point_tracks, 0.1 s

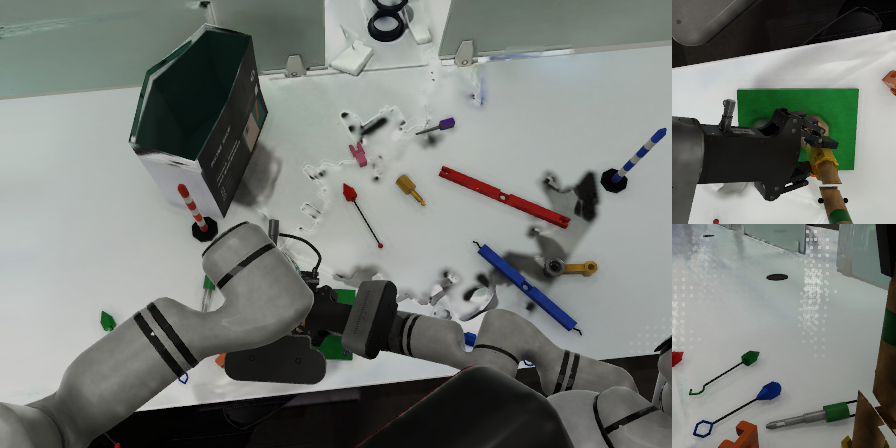R -66 130 937, -82 -8 57, 32 -88 34, 25. L -65 74 808, 0 11 99, -100 -6 1, 11. Camera 1017, 0 -36 -93
0: (359.2, 323.8, 0.868)
1: (287.4, 324.0, 0.929)
2: (297.7, 296.3, 0.944)
10: (277.2, 279.1, 0.689)
11: (274.5, 280.0, 0.808)
12: (297.8, 281.4, 0.808)

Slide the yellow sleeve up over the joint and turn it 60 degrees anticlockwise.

0: (359.3, 323.8, 0.869)
1: (287.9, 322.9, 0.930)
2: (297.4, 297.4, 0.944)
10: (274.7, 279.1, 0.689)
11: (276.2, 280.3, 0.808)
12: (291.5, 281.2, 0.808)
